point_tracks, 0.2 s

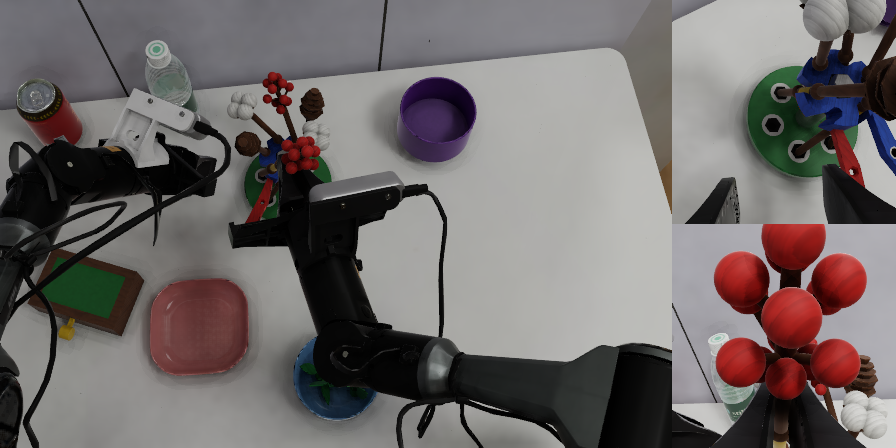R -50 -61 796, -31 -83 47, 94 -18 30, 7. L -178 -79 936, 46 -16 87, 86 33 -39, 40. Camera 1018, 0 -35 -94
0: (323.5, 262.1, 0.739)
1: (277.1, 168.2, 0.792)
2: (301.6, 164.1, 0.800)
10: (125.3, 169.8, 0.832)
11: (212.3, 168.1, 0.924)
12: (174.7, 153.7, 0.948)

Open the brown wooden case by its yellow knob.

0: (299.4, 265.7, 0.776)
1: (263.9, 173.3, 0.830)
2: (281.5, 170.7, 0.835)
10: (111.5, 159.9, 0.823)
11: (216.7, 162.5, 0.903)
12: (156.2, 138.6, 0.946)
